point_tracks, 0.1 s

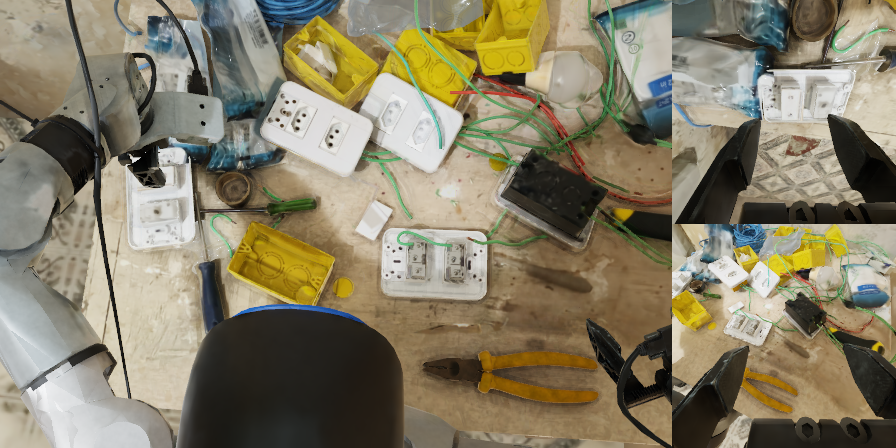R 274 80 688, -27 -57 78, 95 -30 11, 82. L -207 -75 859, 0 30 95, 11 95 -30, 55. Camera 883, 0 -30 -95
0: (726.0, 412.3, 0.594)
1: (586.2, 329.6, 0.682)
2: (687.8, 294.8, 0.693)
10: (125.3, 110.8, 0.745)
11: (154.8, 188.8, 0.848)
12: (152.2, 127.8, 0.870)

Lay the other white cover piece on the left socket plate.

10: (125.5, 110.1, 0.744)
11: (154.7, 188.3, 0.847)
12: (152.1, 126.5, 0.869)
